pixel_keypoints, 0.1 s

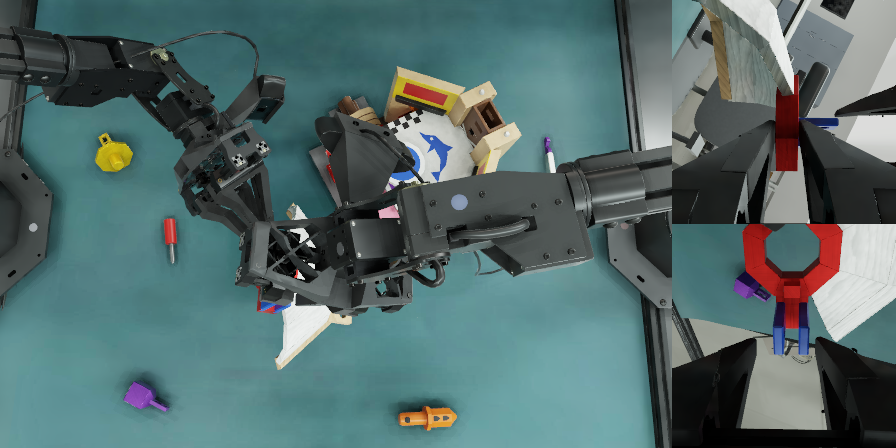R -49 66 564, -50 29 81, 86 23 45, 33. L -79 11 624, 57 82 4, 48 -29 -83, 12. Camera 784, 3 -21 -98

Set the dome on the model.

R525548475430585479484602483 L360377498429511505422519489
